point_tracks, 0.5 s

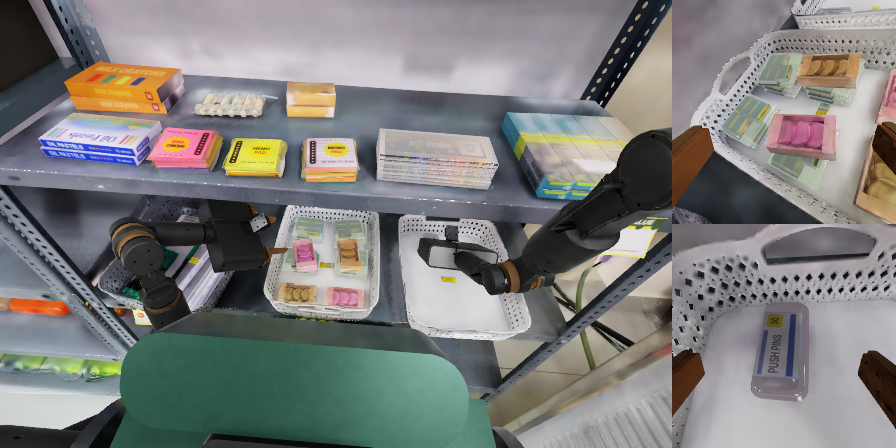R 260 51 816, 0 -14 99, 99 11 1, 71. L -131 23 710, 69 3 73, 40 82 -41, 71. Camera 697, 4 -69 -72
0: (457.9, 256.3, 0.697)
1: (422.2, 242.6, 0.815)
2: (458.4, 246.7, 0.816)
10: (224.0, 234.4, 0.623)
11: (282.7, 252.6, 0.692)
12: (269.1, 217.5, 0.729)

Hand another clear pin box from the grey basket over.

0: (457.4, 256.9, 0.698)
1: (421.7, 243.2, 0.816)
2: (458.1, 247.3, 0.818)
10: (196.7, 226.0, 0.677)
11: (249.3, 221.4, 0.774)
12: (217.4, 214.8, 0.803)
